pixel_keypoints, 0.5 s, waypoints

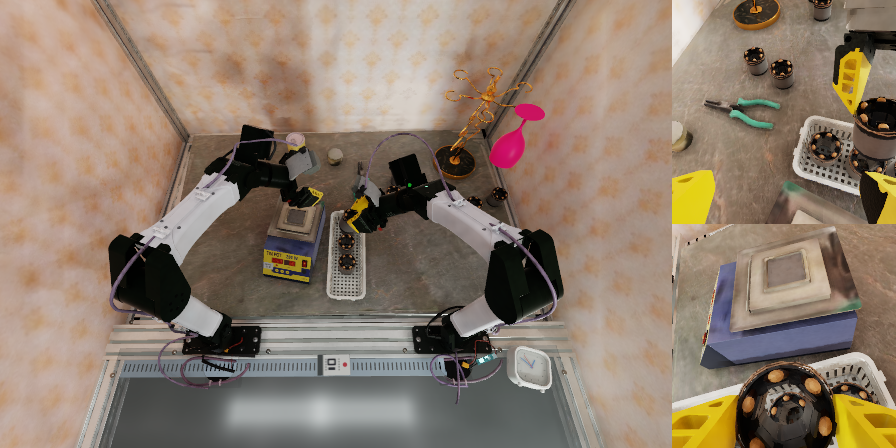R 48 -22 794, -81 23 53, 23 -71 66, 48. L -56 -110 765, 78 2 63, 27 89 -36, 78. Camera 852, 0 -49 -87

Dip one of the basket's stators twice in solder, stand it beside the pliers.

R559438493516466498516455458 L446430519488471512484428517
